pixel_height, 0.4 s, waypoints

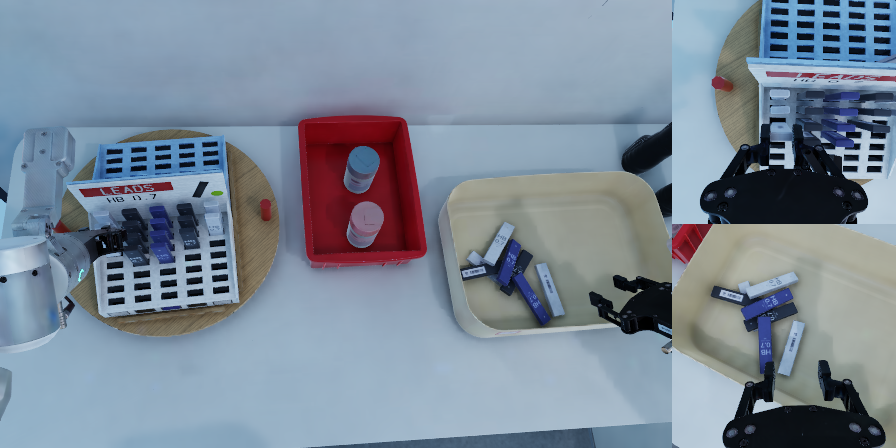R 458 727 190, -34 77 55, 85 0 53, 40. L -237 691 239, -7 86 51, 99 0 15, 19. Camera 868, 9 93 36, 100 -10 0

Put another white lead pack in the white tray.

R574288077463534482489 L095235177500500500488
